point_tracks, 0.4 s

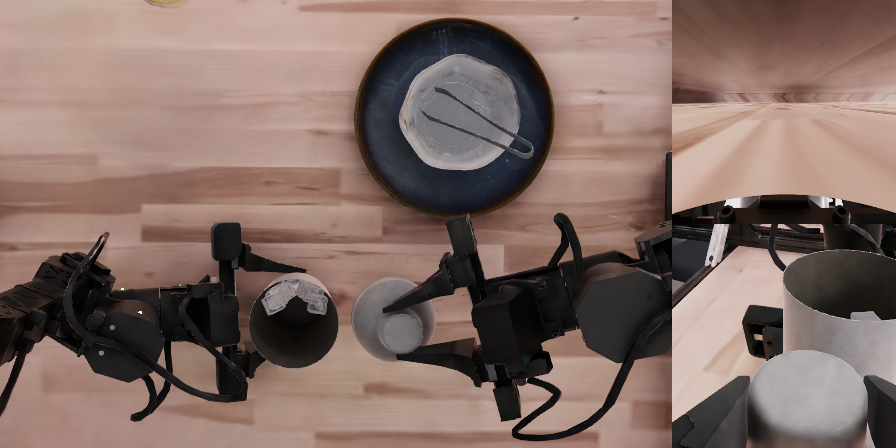R 61 97 565, -93 26 28, -28 -96 -3, 40. L -44 89 688, 96 -4 27, -3 -100 -3, 70. Camera 722, 2 2 -100
0: (537.5, 302.0, 0.532)
1: (412.3, 362.7, 0.566)
2: (394.3, 299.8, 0.564)
10: (184.8, 312.4, 0.656)
11: (294.9, 263.8, 0.687)
12: (297.6, 344.4, 0.690)

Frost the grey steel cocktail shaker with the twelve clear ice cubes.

0: (530.2, 289.6, 0.588)
1: (414.6, 338.4, 0.622)
2: (402.4, 295.3, 0.621)
10: (185.0, 312.5, 0.656)
11: (295.2, 268.6, 0.687)
12: (297.6, 339.8, 0.690)
